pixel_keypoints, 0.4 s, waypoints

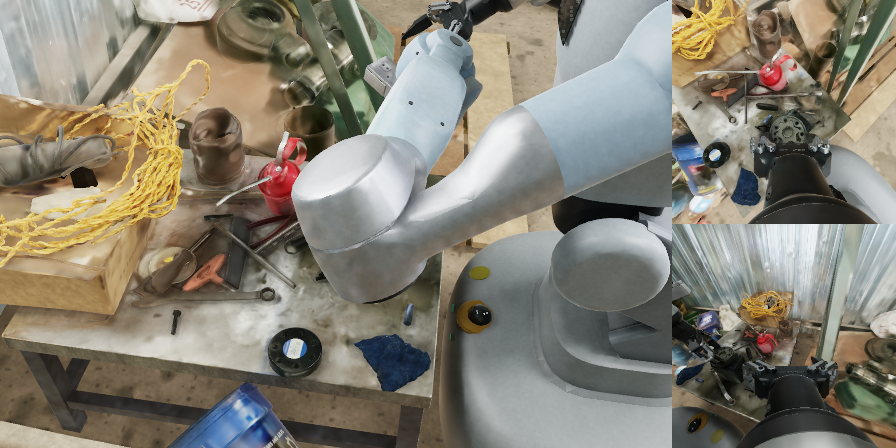R 124 -298 1219, -81 48 33, -12 -70 71, 104. L 65 -41 1113, -20 51 84, 75 -47 47, 82. Camera 891, 0 -71 -70

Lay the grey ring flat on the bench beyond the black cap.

L560391494560439492520476498
